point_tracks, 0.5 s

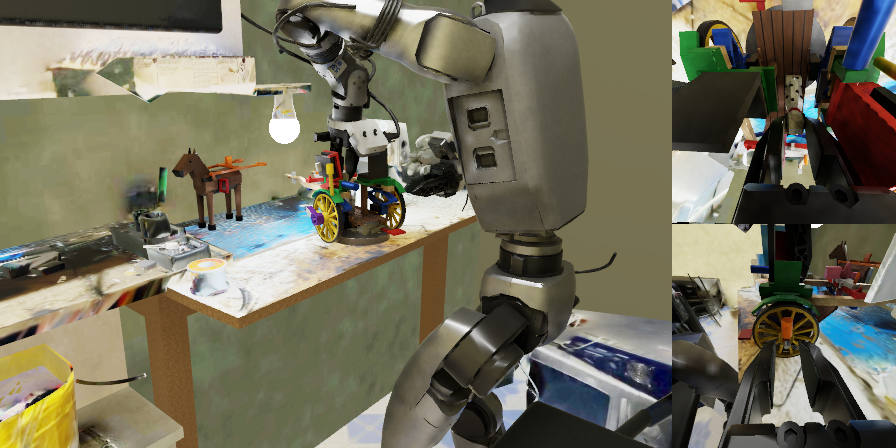R 142 -62 1013, -84 29 -46, -53 -22 82, 20. L 13 -85 956, -5 88 48, -85 21 -48, 18. Camera 302, 0 -96 -29
0: (459.9, 174.4, 1.069)
1: (419.7, 192.4, 0.996)
2: (405.6, 188.6, 1.029)
10: (347.9, 107.9, 0.898)
11: (334.4, 176.9, 0.947)
12: (352.8, 173.3, 0.965)

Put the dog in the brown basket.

0: (459.9, 174.4, 1.069)
1: (419.8, 192.5, 0.996)
2: (405.5, 188.6, 1.030)
10: (349.5, 107.5, 0.910)
11: (337.7, 174.9, 0.961)
12: (347.3, 173.4, 0.970)
